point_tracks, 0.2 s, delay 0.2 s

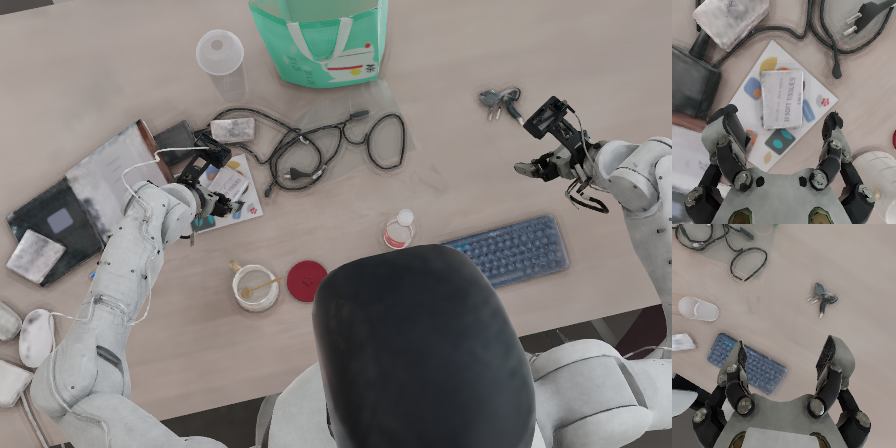R 368 -139 1189, -44 -27 86, 72 -68 16, 101. L -244 -67 1333, 26 -20 94, 85 52 -13, 103. Camera 1332, 0 -23 -97
0: (585.8, 160.4, 1.086)
1: (513.4, 170.4, 1.179)
2: (557.0, 127.2, 1.199)
10: (190.5, 201.3, 1.219)
11: (242.6, 206.8, 1.325)
12: (193.8, 176.6, 1.340)

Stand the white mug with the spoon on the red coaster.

0: (585.8, 160.5, 1.086)
1: (513.4, 170.3, 1.179)
2: (556.9, 127.3, 1.199)
10: (198.6, 231.8, 1.142)
11: (256.0, 235.5, 1.249)
12: (193.9, 203.1, 1.265)
